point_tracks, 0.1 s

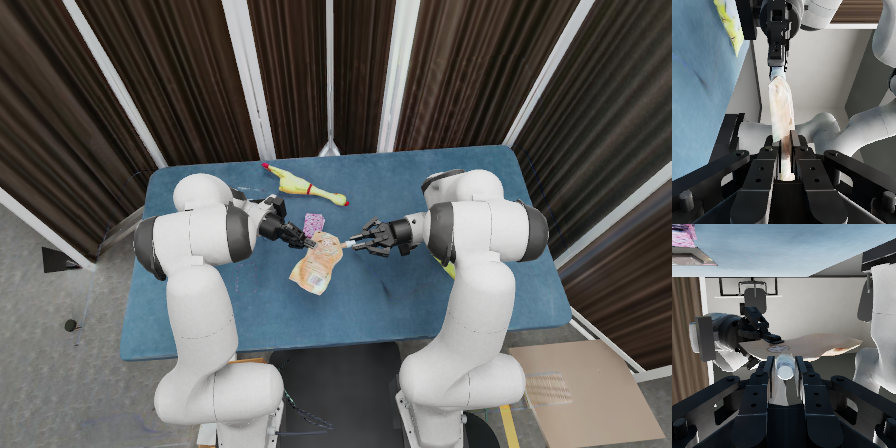R 63 54 1212, -97 22 -10, 25 84 -48, 18. L -72 61 1194, 89 40 -21, 1 -48 -88, 7. Camera 1262, 0 -48 -88
0: (396.4, 233.1, 1.224)
1: (355.7, 236.7, 1.221)
2: (359.2, 248.0, 1.203)
10: (275.4, 228.3, 1.219)
11: (310.9, 242.9, 1.182)
12: (311.3, 246.9, 1.206)

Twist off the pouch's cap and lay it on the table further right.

0: (400.0, 230.9, 1.224)
1: (360.4, 237.8, 1.213)
2: (362.4, 243.8, 1.204)
10: (274.0, 229.1, 1.219)
11: (309.6, 244.1, 1.186)
12: (309.9, 247.1, 1.203)
